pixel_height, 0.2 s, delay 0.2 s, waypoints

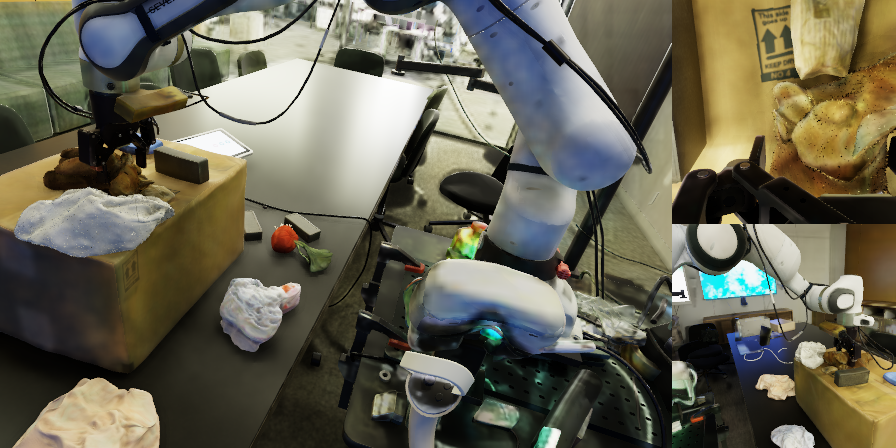R -354 396 742, 1 100 0, -41 0 -91, 88. Camera 688, 8 51 86, 99 -16 0

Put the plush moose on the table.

R120176290500501500447
